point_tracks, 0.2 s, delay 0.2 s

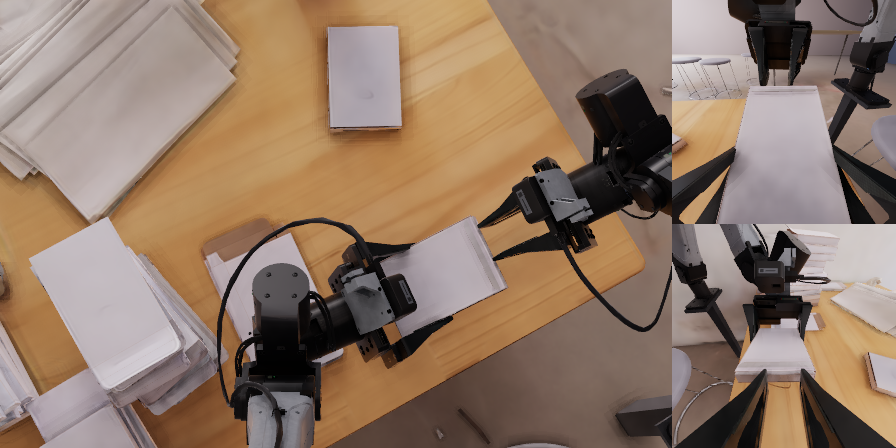R 173 15 1159, -85 44 30, -41 -90 17, 35. L 95 68 1193, 89 -34 30, 41 89 -20, 87. Camera 1264, 0 -20 -98
0: (601.7, 187.5, 1.123)
1: (509.6, 261.6, 1.155)
2: (487.1, 215.0, 1.164)
10: (325.4, 326.2, 1.157)
11: (443.7, 329.6, 1.182)
12: (402.3, 242.2, 1.204)

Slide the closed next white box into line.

0: (600.7, 195.1, 1.129)
1: (510.3, 270.0, 1.160)
2: (487.8, 224.4, 1.171)
10: (325.3, 326.3, 1.157)
11: (442.9, 328.3, 1.183)
12: (402.9, 243.8, 1.203)
